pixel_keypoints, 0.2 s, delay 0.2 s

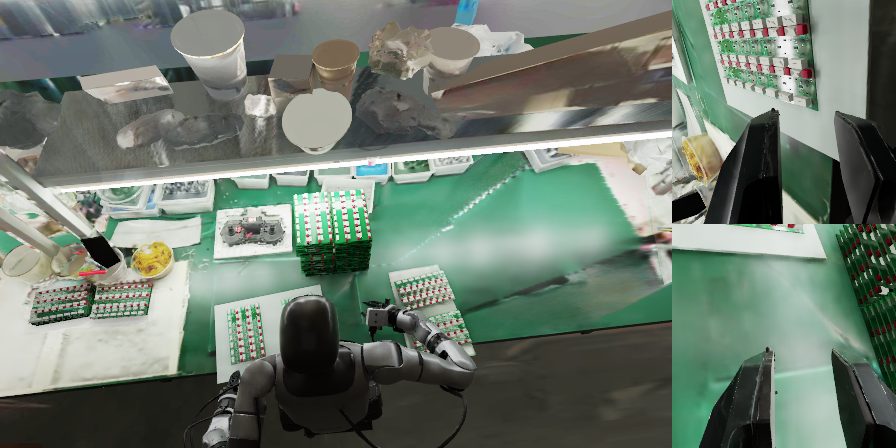R 89 261 1139, -73 -6 68, 11 -99 2, 27. L -280 439 1051, -3 -31 95, 2 95 31, 26. Camera 1191, -2 -51 -86

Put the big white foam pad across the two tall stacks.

R567690459545658486549643476 L391797507404747502403734501
